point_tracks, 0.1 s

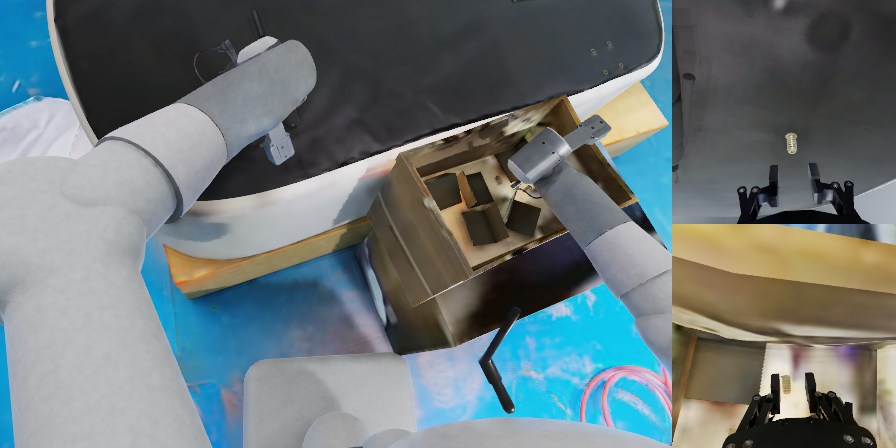R 456 -98 935, 44 6 90, 57 76 -33, 23. L -215 -255 745, -51 -26 82, -74 62 -27, 28. Camera 1486, 17 -34 -92
0: (537.9, 171.5, 0.827)
1: (531.4, 173.7, 0.942)
2: (545.3, 187.6, 0.927)
10: (237.7, 80.5, 0.647)
11: (205.4, 89.4, 0.739)
12: (227.2, 75.1, 0.752)

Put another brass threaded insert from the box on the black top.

0: (533.0, 175.2, 0.842)
1: (526.9, 176.8, 0.957)
2: (540.8, 190.8, 0.943)
10: (237.5, 80.4, 0.647)
11: (205.2, 89.2, 0.738)
12: (226.9, 75.1, 0.751)
